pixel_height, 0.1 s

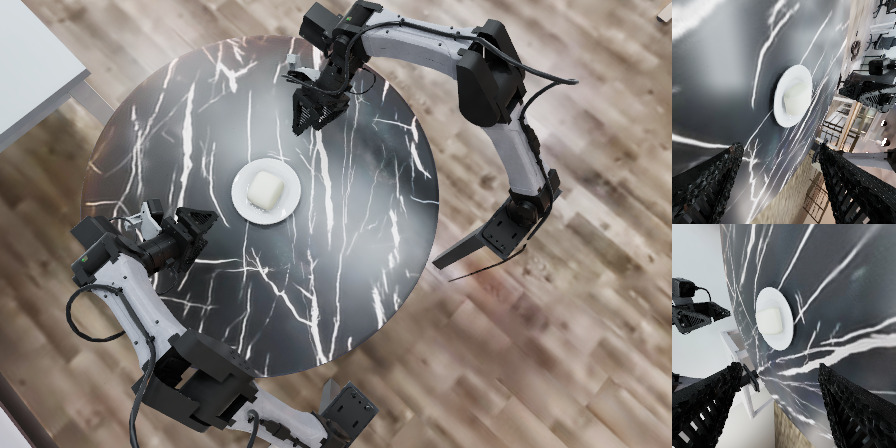R -56 805 406, -50 67 -56, 46 74 48, 79. L -254 807 184, 51 68 54, 46 -74 50, 80. Camera 910, 0 97 24, 100 0 0

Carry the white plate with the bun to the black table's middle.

R309128100500500499500 L207230099499499499499
